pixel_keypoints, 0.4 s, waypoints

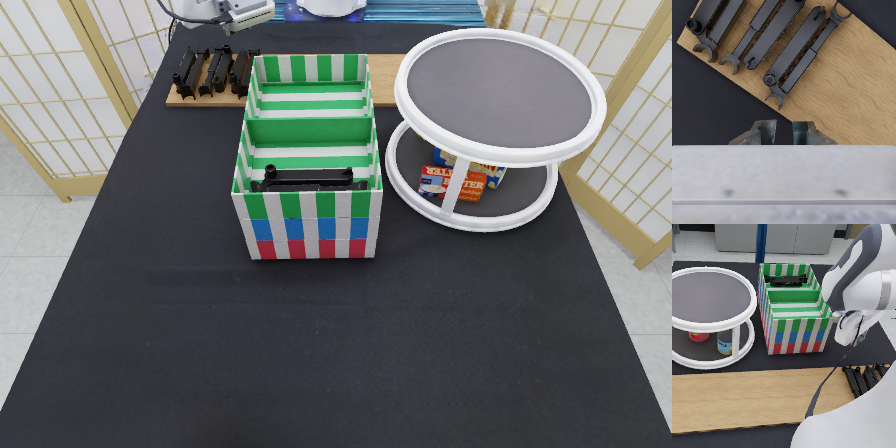R -182 -367 760, -10 46 88, 82 -47 33, 18. Camera 566, 0 -59 -81

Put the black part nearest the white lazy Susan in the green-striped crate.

R387128642393202633409201617
